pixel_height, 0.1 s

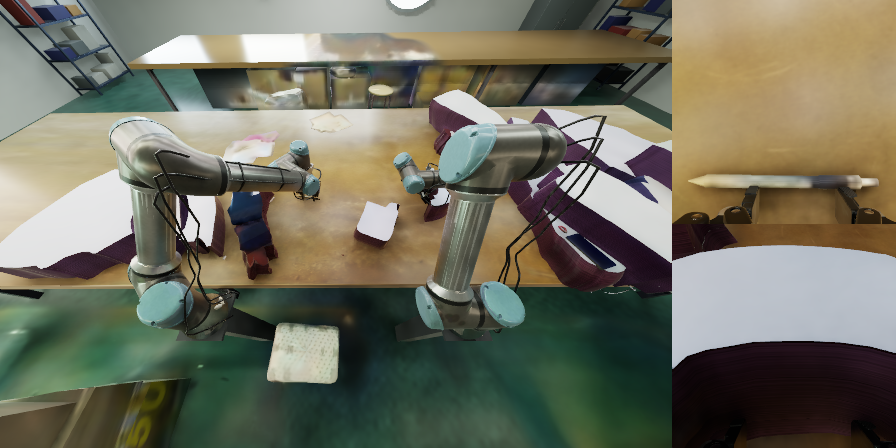R 490 755 693, 66 75 -5, -7 0 -100, 74. L -156 762 701, 0 100 0, 97 0 -24, 58. Camera 777, -1 82 57, 100 1 0

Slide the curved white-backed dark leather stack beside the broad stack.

R433199022500498500500 L310195016500500500499
